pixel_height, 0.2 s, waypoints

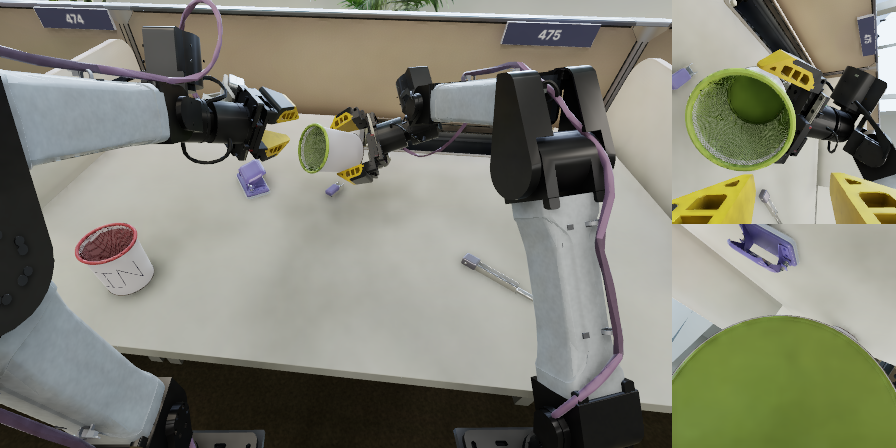R 6 366 580, -93 37 4, 20 60 -78, 83. L -80 269 504, 71 37 60, 42 -91 7, 38. Camera 505, 0 70 72, 100 0 0

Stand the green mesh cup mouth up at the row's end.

R339152141500500500494 L287127236500500500499
